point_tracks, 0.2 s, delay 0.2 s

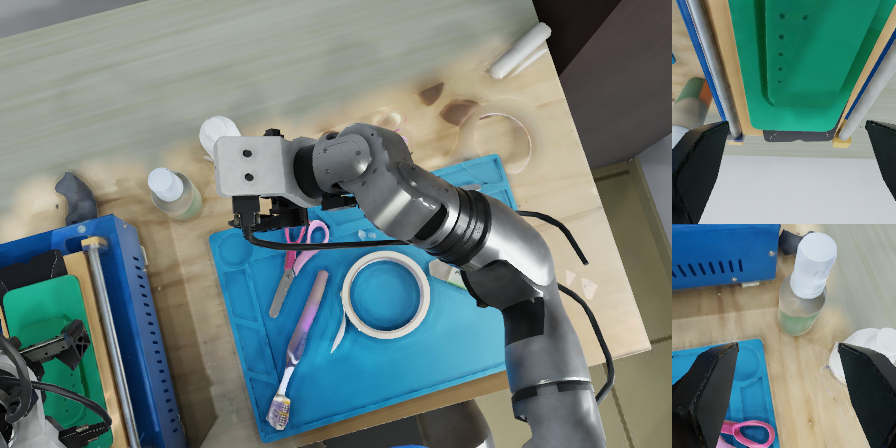R -101 -32 649, -76 14 63, -9 -99 11, 55. L -274 111 590, -14 -21 97, -94 34 -6, 79. Camera 760, 0 -19 -98
0: (326.0, 168.6, 0.574)
1: (238.7, 229.5, 0.645)
2: (232.9, 155.6, 0.653)
10: (-16.4, 408.7, 0.473)
11: (-17.4, 364.2, 0.587)
12: (87.6, 326.6, 0.593)

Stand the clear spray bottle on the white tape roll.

0: (319.7, 160.5, 0.572)
1: (223.1, 218.6, 0.635)
2: (223.7, 143.4, 0.647)
10: (-16.5, 408.9, 0.473)
11: (-17.6, 364.2, 0.587)
12: (87.9, 326.4, 0.593)
